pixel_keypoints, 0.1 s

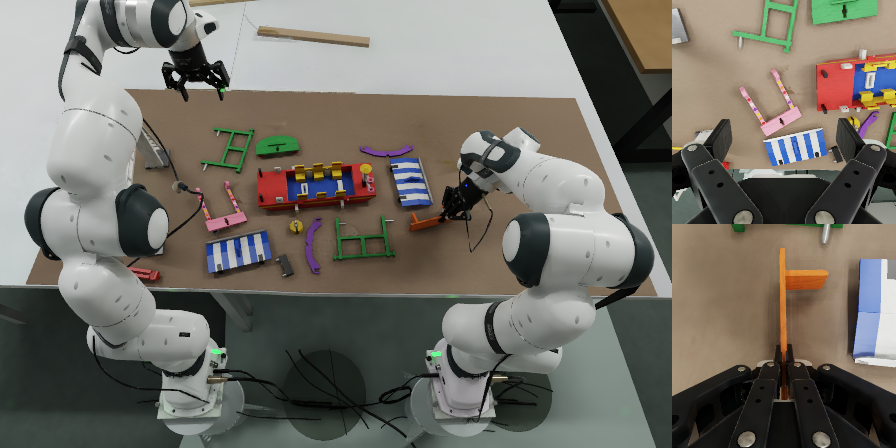R 327 -17 1243, -48 60 64, -27 -80 54, 6. L -337 -320 1035, 1 51 86, 100 -2 0, 88. Camera 1126, 2 -46 -89

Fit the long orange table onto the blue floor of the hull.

R635447480609489484607483480 L367268490406321489365332493
